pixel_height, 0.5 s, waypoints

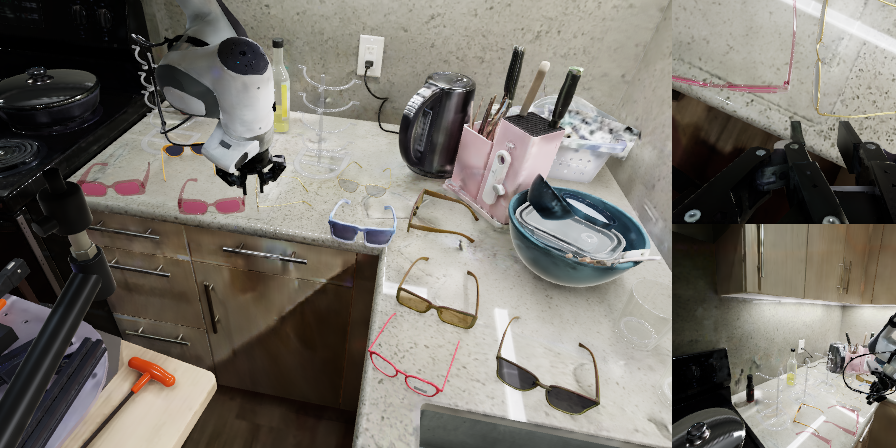R -148 516 754, -8 92 39, 97 -2 25, 31. Camera 613, 3 63 78, 100 -5 0

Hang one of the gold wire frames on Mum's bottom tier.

R258202028502504503499
